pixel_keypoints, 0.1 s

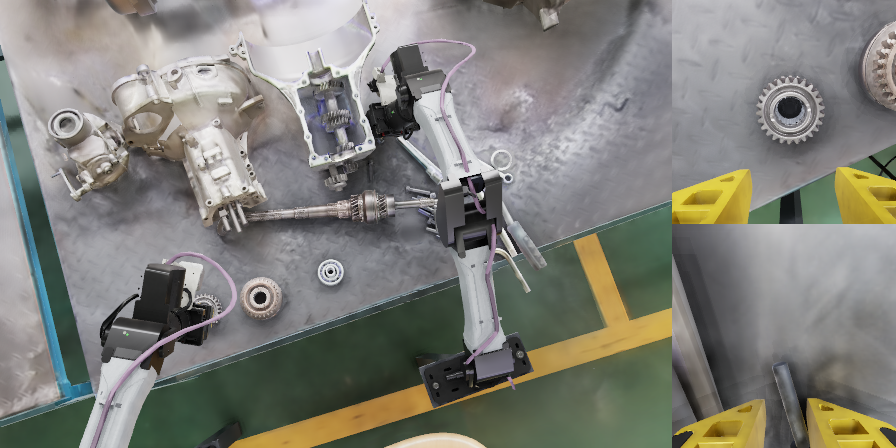R 85 -198 1238, -41 18 89, 88 -16 44, 20. L -264 161 1040, 3 -1 100, 99 15 -3, 42. Camera 1187, 0 -21 -98

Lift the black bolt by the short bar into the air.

R568332503533363504546361502 L332652500368637500338630500
